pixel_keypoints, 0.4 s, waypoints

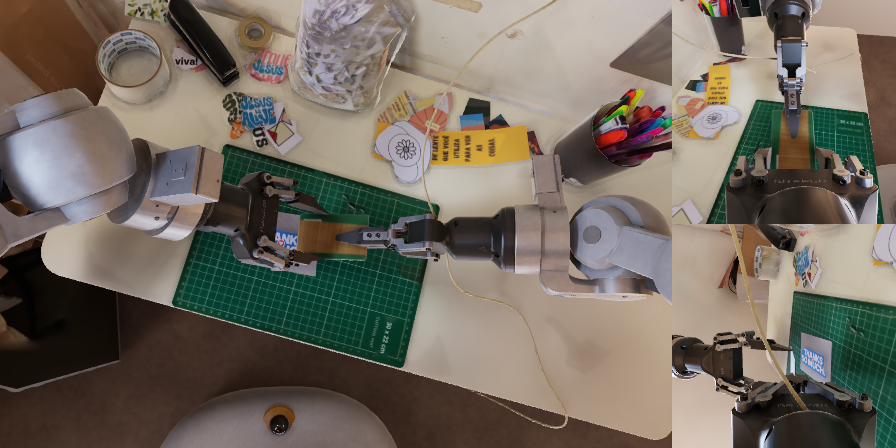R 9 15 637, -96 0 28, 27 21 94, 2. L -19 13 635, 65 20 73, -8 98 -20, 53. Camera 700, 11 -20 -97

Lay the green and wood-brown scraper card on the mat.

R611521499505517502509521496 L403482502481573500487460505
